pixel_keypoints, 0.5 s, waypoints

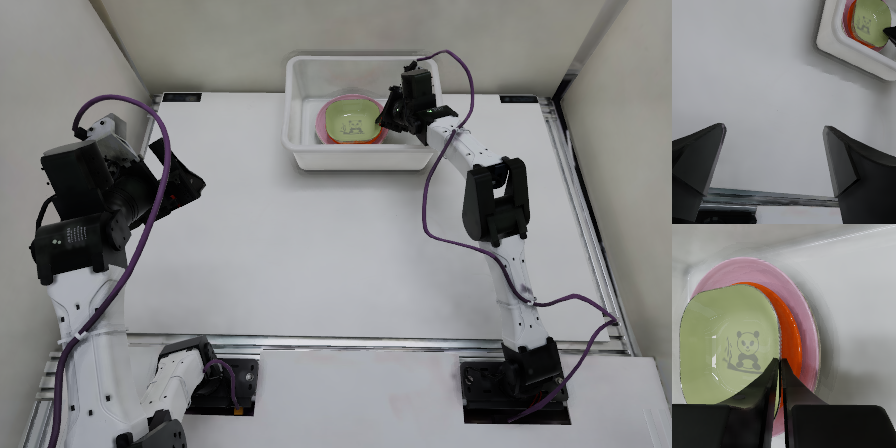R 117 -275 1062, -32 -38 87, 89 18 41, 3. L -270 -55 683, 7 -44 89, 89 -38 -26, 87. Camera 877, 0 -46 -89

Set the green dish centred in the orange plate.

R565346479542328480548331477 L305498500
